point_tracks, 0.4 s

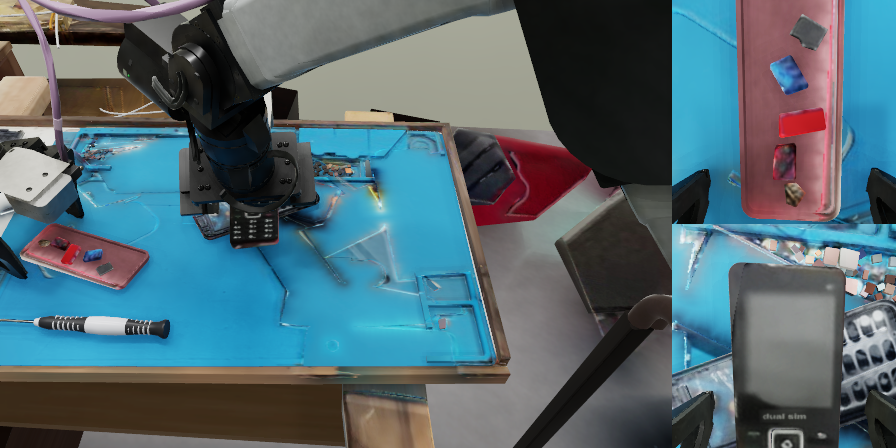R -91 -27 562, -5 32 95, 99 -9 8, 79. L -303 13 532, 32 72 62, -32 70 -64, 82. Camera 429, 2 -66 -75
0: (239.5, 150.2, 0.448)
1: (208.3, 203.3, 0.558)
2: (298.7, 195.8, 0.566)
10: (-44.7, 142.7, 0.458)
11: (9.2, 273.9, 0.499)
12: (76.9, 203.6, 0.565)

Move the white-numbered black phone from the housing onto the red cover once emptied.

0: (239.2, 149.5, 0.448)
1: (217.6, 202.4, 0.558)
2: (289.8, 196.4, 0.564)
10: (-45.2, 143.4, 0.457)
11: (14.6, 267.8, 0.504)
12: (69.9, 211.0, 0.558)
